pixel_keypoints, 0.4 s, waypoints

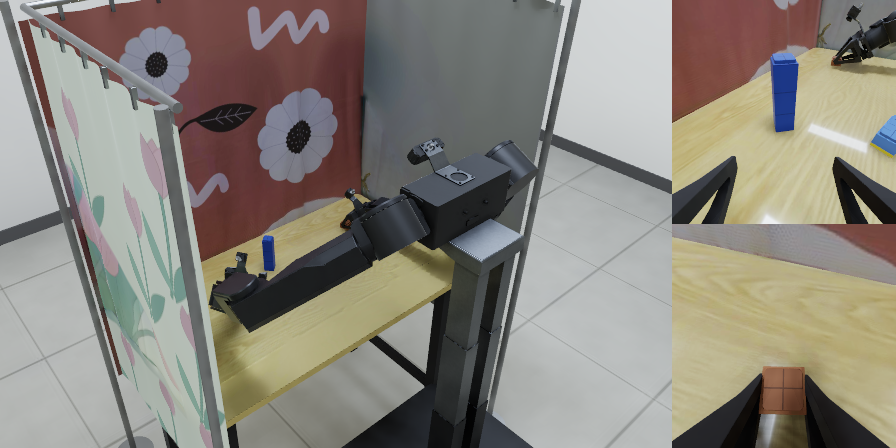R 38 -4 2213, -64 28 71, 55 -47 69, 30. L -249 148 1890, 27 -33 91, 96 16 -23, 75. Camera 1269, 0 -83 -56

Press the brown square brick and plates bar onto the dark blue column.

R535482483508499483510495475 L401598500433579499402569500
